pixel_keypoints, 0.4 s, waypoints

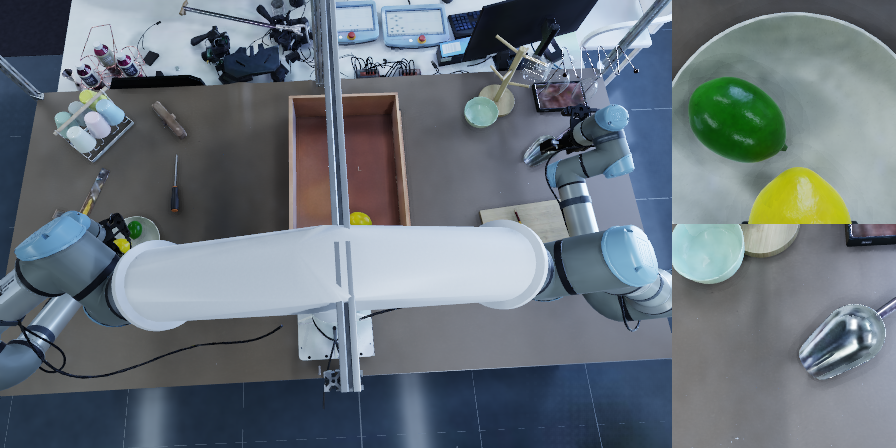R 748 -247 1537, -5 15 99, 100 -1 5, 88. L -796 90 1645, 0 31 95, 54 80 -26, 66. Camera 1633, 0 -31 -95

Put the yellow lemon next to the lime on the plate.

R736376500700393500732393500 L269522502292554500280518503
